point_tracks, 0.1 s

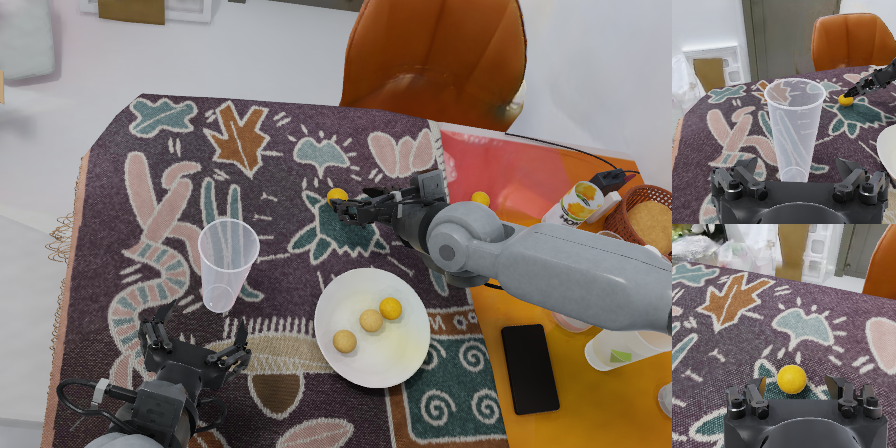R 23 -47 1024, -49 -22 85, 86 -28 42, 68. L -165 115 768, 6 -45 89, 95 30 9, 89. Camera 868, 24 -51 -83
0: (388.7, 210.2, 0.923)
1: (327.3, 203.4, 1.006)
2: (370.9, 189.9, 1.043)
10: (181.6, 375.9, 0.661)
11: (248.9, 325.1, 0.773)
12: (167.2, 300.7, 0.763)

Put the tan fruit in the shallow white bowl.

0: (381.7, 211.4, 0.940)
1: (324.4, 203.9, 1.024)
2: (362.6, 192.1, 1.058)
10: (181.7, 375.9, 0.661)
11: (249.0, 325.1, 0.773)
12: (167.2, 300.7, 0.763)
